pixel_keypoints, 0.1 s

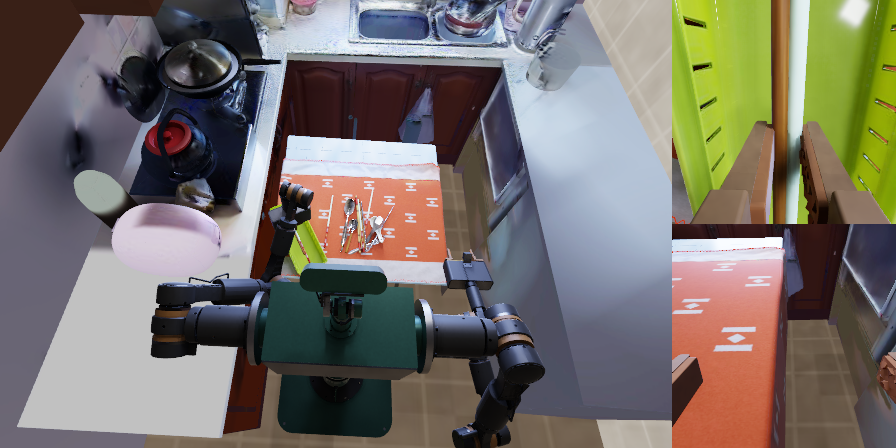R 446 104 1264, 2 -66 75, 100 4 1, 72. L -161 16 1328, -2 44 90, 91 -37 20, 9. Camera 1243, 1 -48 -88

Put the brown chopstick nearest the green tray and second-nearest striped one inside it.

R631582501610543501635545501 L456494529460514525456516527
